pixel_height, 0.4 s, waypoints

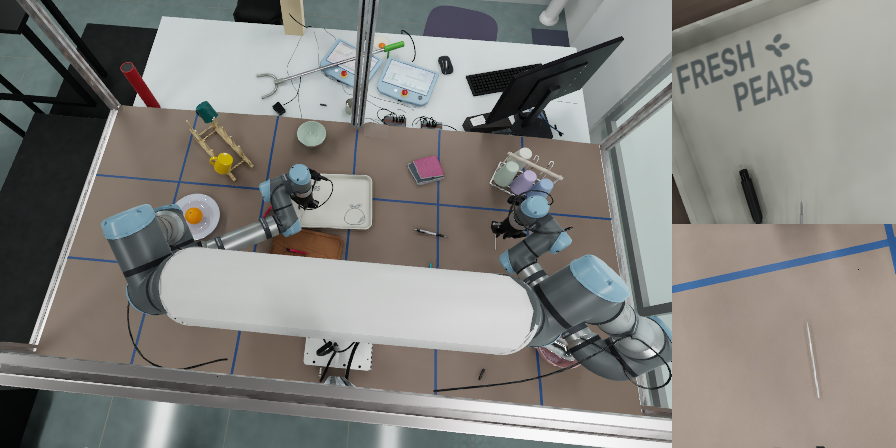R 668 1483 500, 3 100 1, 96 -2 -29, 26. L -125 1592 669, 0 100 0, 93 0 -37, 3. Camera 1650, 0 94 35, 100 -1 0

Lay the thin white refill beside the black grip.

R493235159500506500501 L305201056500483500498
